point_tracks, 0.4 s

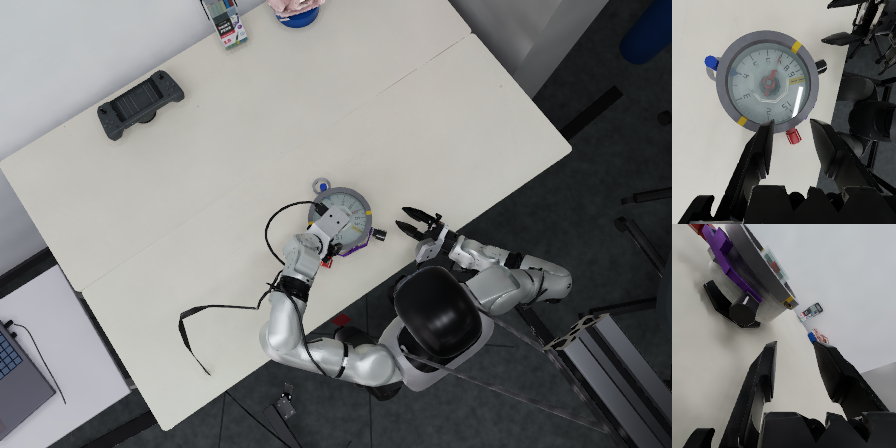R 156 -16 1386, -87 -47 17, 26 -71 -65, 37. L -9 36 1311, 38 -8 92, 72 65 -24, 38. Camera 1440, -1 -20 -98
0: (450.1, 241.8, 1.366)
1: (399.4, 225.7, 1.404)
2: (407.7, 208.1, 1.367)
10: (308.4, 246.8, 1.201)
11: (341.4, 249.2, 1.304)
12: (322.1, 231.8, 1.319)

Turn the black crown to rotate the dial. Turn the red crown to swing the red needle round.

0: (445.5, 251.2, 1.386)
1: (394.1, 239.5, 1.421)
2: (399.1, 226.6, 1.372)
10: (295.8, 262.7, 1.216)
11: (338.1, 250.6, 1.302)
12: (317.1, 237.0, 1.322)
